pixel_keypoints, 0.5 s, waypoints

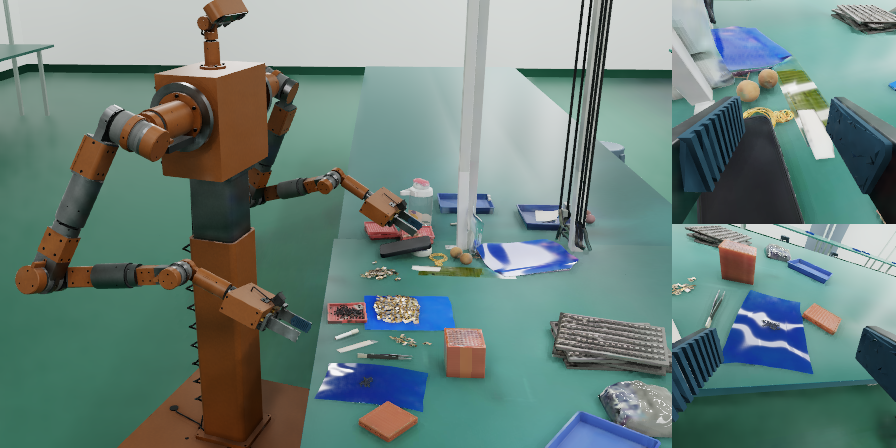R -80 229 1587, 88 44 -16, -21 6 -98, 88. L 236 12 2213, 81 56 -17, -39 30 -87, 53. Camera 875, 0 -94 -34

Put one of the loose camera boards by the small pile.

R416620499469650499457665499 L540491454559546470564540456
